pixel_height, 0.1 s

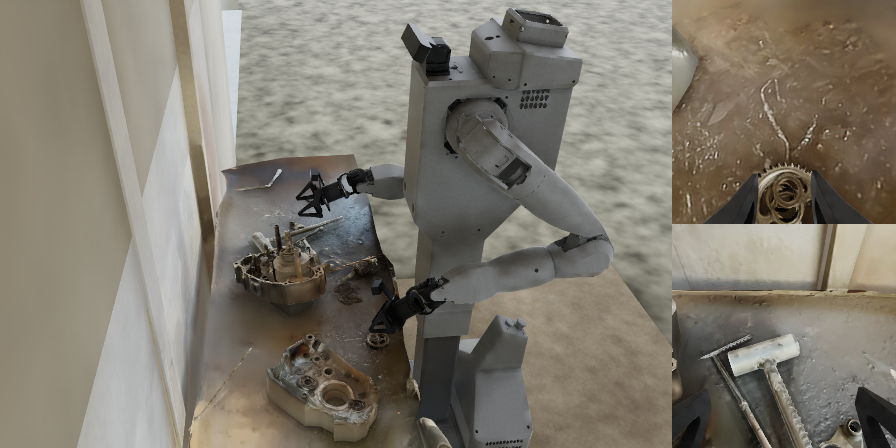R -118 1172 1822, -92 38 -11, -12 -1 99, 89. L 108 1263 1343, -69 70 16, 36 15 92, 32. Camera 1319, 0 56 83, 100 0 0

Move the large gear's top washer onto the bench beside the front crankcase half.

R301205147500500500499 L374327048500498500500
